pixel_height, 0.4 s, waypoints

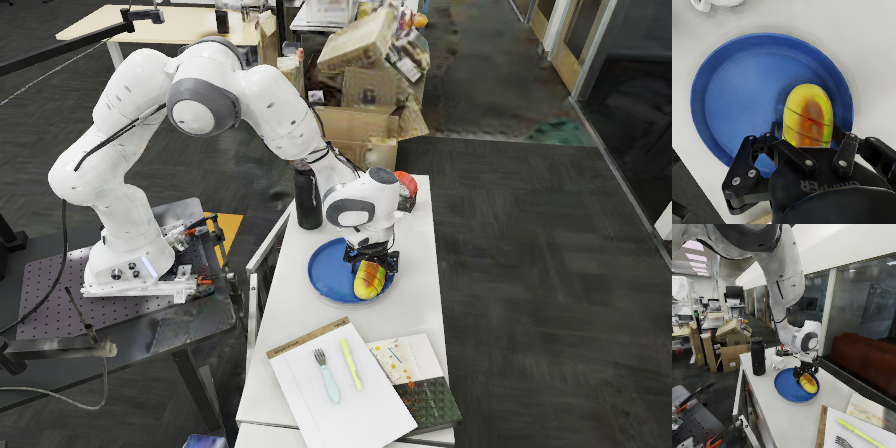R 95 922 777, -3 100 0, 96 3 -26, 88. Camera 928, 0 68 73, 100 0 0

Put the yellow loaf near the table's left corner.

R372275003500499497456
